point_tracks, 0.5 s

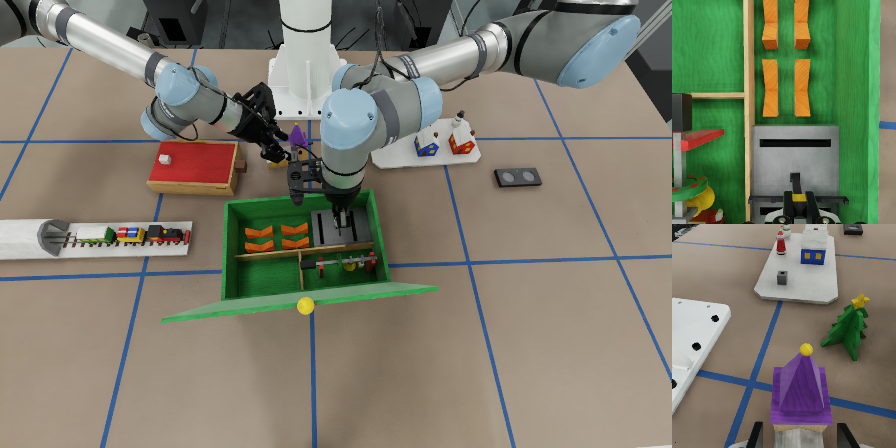R -130 -208 804, 58 19 79, 24 89 -39, 66. L 5 -20 679, -4 42 91, -11 -90 41, 14. Camera 707, 5 -42 -91
0: (252.6, 127.8, 0.709)
1: (285.4, 135.5, 0.821)
2: (291.0, 160.2, 0.787)
10: (341.2, 187.9, 0.571)
11: (337.3, 208.9, 0.686)
12: (339.0, 222.1, 0.672)

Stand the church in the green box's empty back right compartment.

0: (255.3, 129.1, 0.717)
1: (287.5, 136.4, 0.828)
2: (293.2, 161.1, 0.794)
10: (341.1, 187.8, 0.570)
11: (337.6, 211.6, 0.683)
12: (338.6, 219.4, 0.675)
